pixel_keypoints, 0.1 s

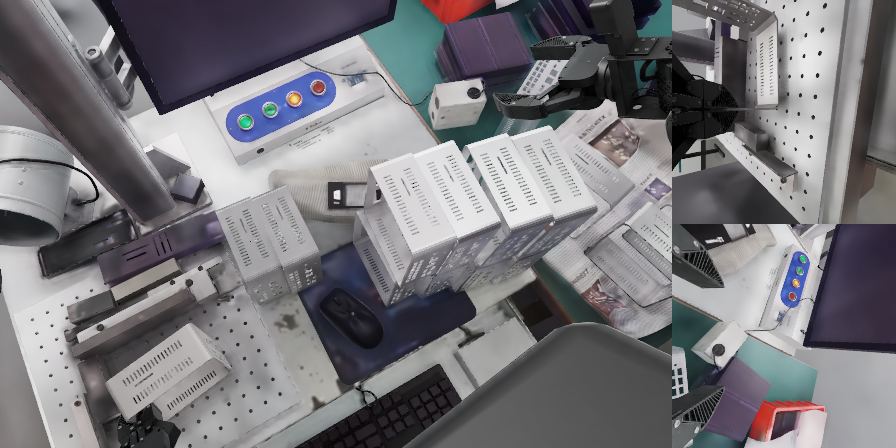R 268 -237 785, -62 -23 75, 61 -74 28, 108. L -271 254 684, -44 -23 87, -79 56 -24, 3. Camera 811, 0 -38 -93

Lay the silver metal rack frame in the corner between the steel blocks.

L313856498297780499309766497
